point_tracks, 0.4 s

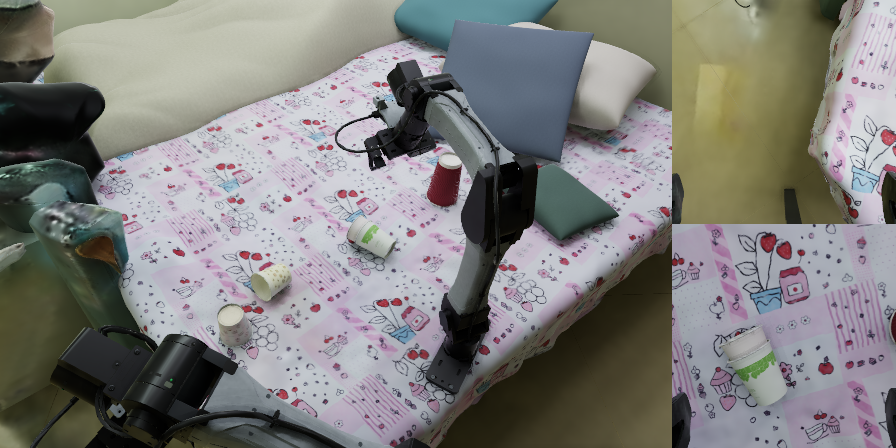R 123 -145 1075, -20 36 91, 89 -33 33, 98. L -238 254 619, -38 45 81, 52 -62 58, 98. Camera 901, 0 -70 -71
0: (410.2, 129.5, 0.966)
1: (368.6, 166.4, 1.056)
2: (414.0, 151.2, 1.095)
10: (156.3, 411.3, 0.521)
11: (182.0, 385.9, 0.653)
12: (112.3, 466.1, 0.584)

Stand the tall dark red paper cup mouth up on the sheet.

0: (424.3, 127.2, 1.006)
1: (385.1, 159.3, 1.106)
2: (432.9, 150.5, 1.130)
